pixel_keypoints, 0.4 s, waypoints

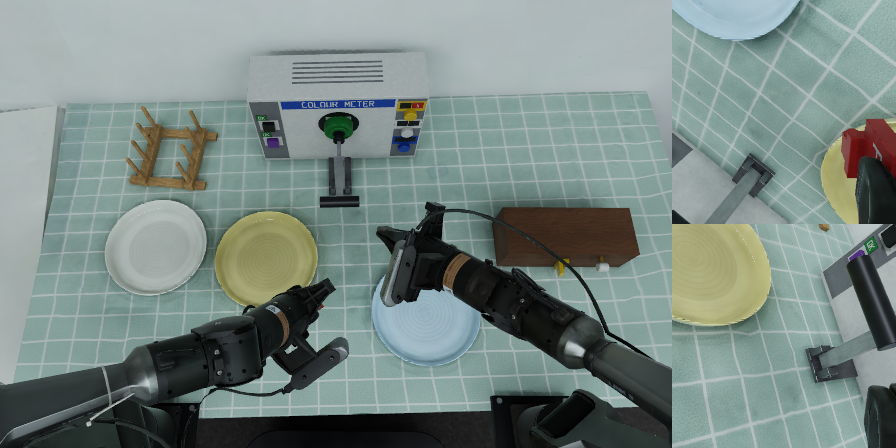R 74 14 733, -61 -38 69, 24 -93 -29, 0. L -40 116 734, 32 -9 94, -76 57 31, 7. Camera 858, -2 -38 -92

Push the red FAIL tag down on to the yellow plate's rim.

R591504476541471499544452500 L437652504461625505470610510
